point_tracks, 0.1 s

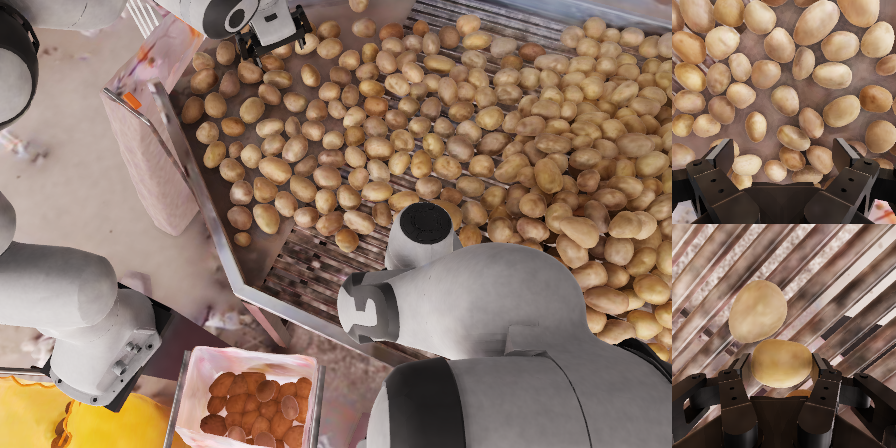R 129 128 959, 3 40 92, 35 86 -38, 52. L -115 -350 1003, 8 23 97, -92 40 -2, 85. Camera 995, 0 -36 -93
0: (408.7, 270.2, 0.849)
1: (394.7, 272.8, 0.973)
2: (409.5, 306.2, 0.946)
10: (267.2, 15.5, 0.887)
11: (256.5, 63.2, 1.003)
12: (303.5, 42.9, 1.004)

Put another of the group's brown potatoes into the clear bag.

0: (390.4, 261.5, 0.771)
1: (381.2, 275.3, 0.887)
2: (387.2, 291.9, 0.875)
10: (267.1, 15.5, 0.887)
11: (256.5, 63.2, 1.003)
12: (303.6, 42.9, 1.004)
